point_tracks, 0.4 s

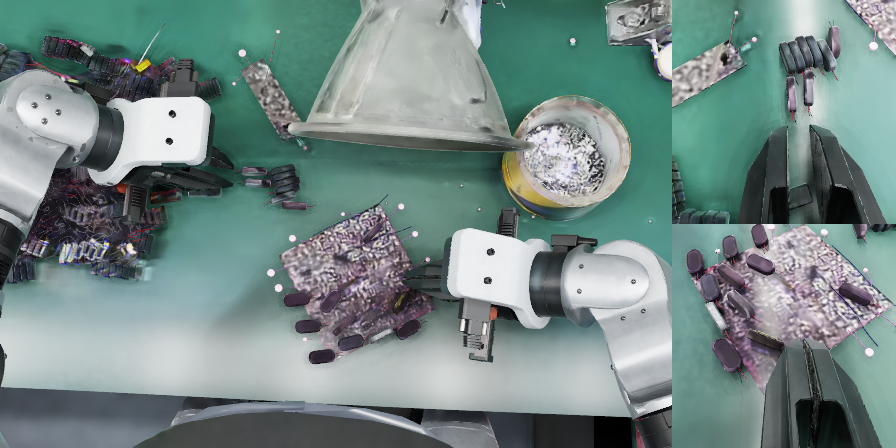R 66 47 704, -82 0 57, 13 -97 18, 0. L -94 -42 723, 71 19 68, -7 98 -20, 11. Camera 711, 0 -20 -98
0: (558.1, 287.4, 0.635)
1: (414.9, 293.4, 0.702)
2: (417.6, 269.3, 0.706)
10: (96.2, 137.2, 0.641)
11: (222.5, 192.2, 0.720)
12: (226.0, 156.9, 0.726)

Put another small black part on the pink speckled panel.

0: (557.3, 289.5, 0.636)
1: (415.5, 295.4, 0.705)
2: (418.4, 271.4, 0.708)
10: (92.3, 133.6, 0.638)
11: (220.6, 185.6, 0.717)
12: (223.3, 150.8, 0.722)
